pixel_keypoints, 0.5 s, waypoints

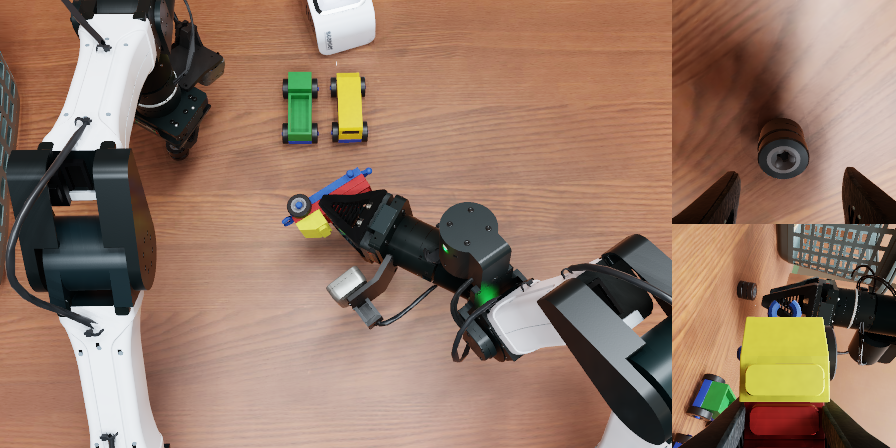R -5 -21 856, -85 -42 32, -19 -32 -93, 31. L -208 -118 949, 0 34 94, 86 48 -17, 45. Camera 916, 2 -33 -94

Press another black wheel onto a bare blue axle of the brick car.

R587540500497477483495469517 L317294502357383502316350501
